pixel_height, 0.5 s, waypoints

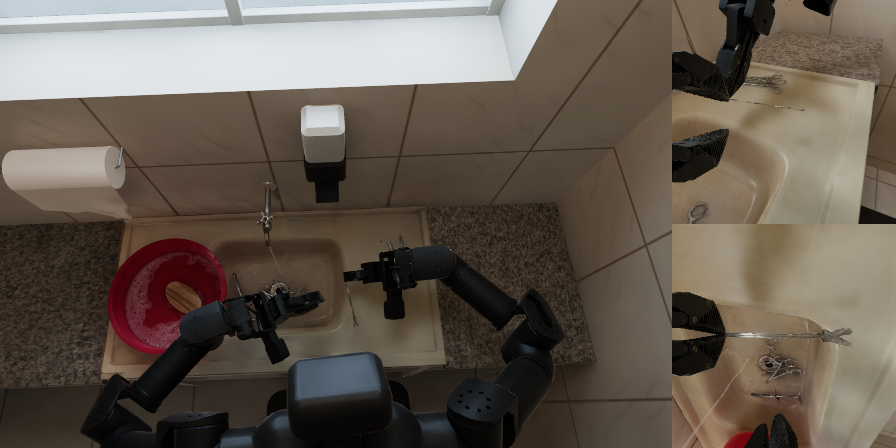R 19 1258 349, -57 81 12, -82 -54 -21, 1. L -61 1221 271, 71 64 29, -58 76 -28, 33. Camera 1346, -1 92 38, 100 1 0

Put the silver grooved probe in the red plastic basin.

R347277090500501500499 L340300100508518488495
